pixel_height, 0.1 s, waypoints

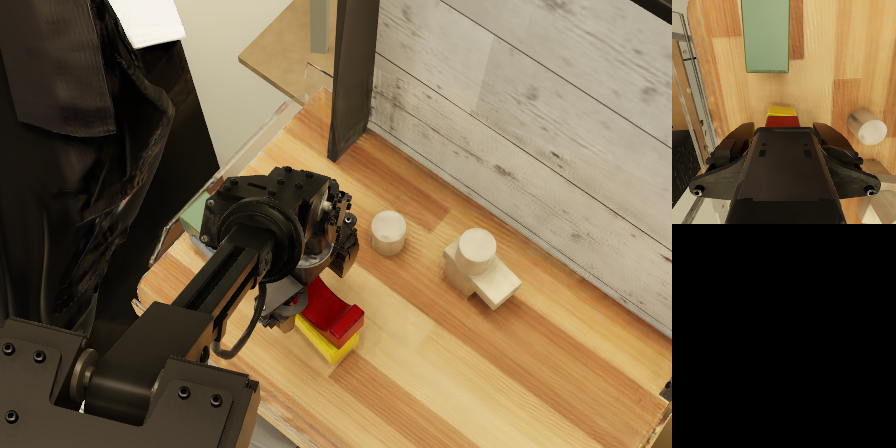R -20 720 264, 1 100 1, 67 -1 74, 51. Camera 770, 0 91 40, 100 0 0

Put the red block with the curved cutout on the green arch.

R308288050500501500469
